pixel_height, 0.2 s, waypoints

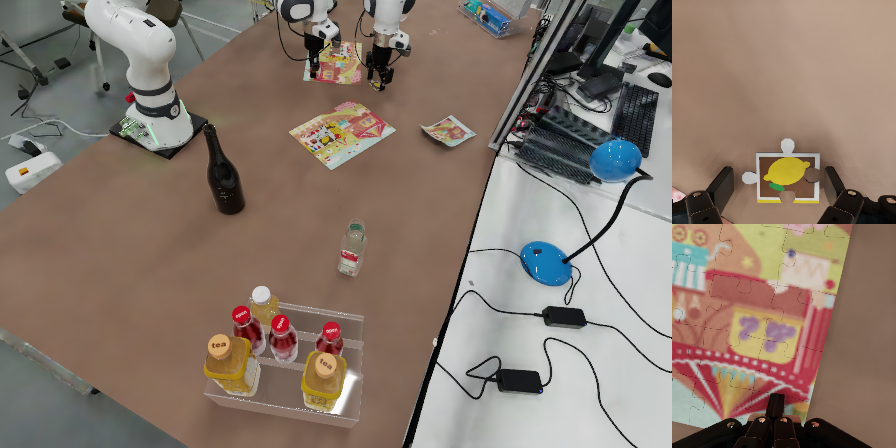R -39 856 1309, -1 100 1, 16 1 -99, 0. L 214 867 1282, 0 100 2, 53 2 -85, 78. Camera 873, 5 82 56, 100 -6 0

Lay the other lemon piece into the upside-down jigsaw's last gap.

R312077006500499499501 L376084006500500500495
